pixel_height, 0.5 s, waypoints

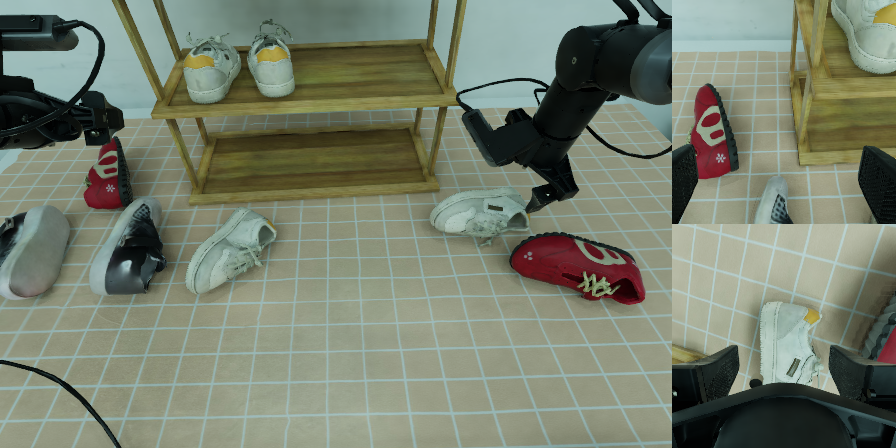R 266 390 441, 4 97 26, 27 24 -93, 81. L -316 247 409, 1 54 84, 100 0 -2, 87. Camera 496, -2 73 68, 100 2 0

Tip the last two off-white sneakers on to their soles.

R519188098496501500501 L142153196465518504507
